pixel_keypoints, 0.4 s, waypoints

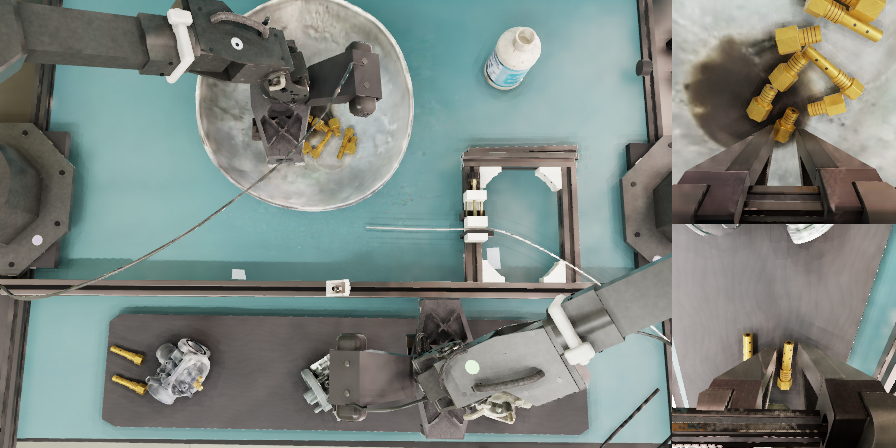R 121 171 743, 3 17 98, 1 -99 17, 14. L -67 -136 815, 1 18 98, 7 98 -18, 16. Camera 793, 0 -18 -98

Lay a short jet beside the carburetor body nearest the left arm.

R615696427598708439598670438 L428291427441358439440336436
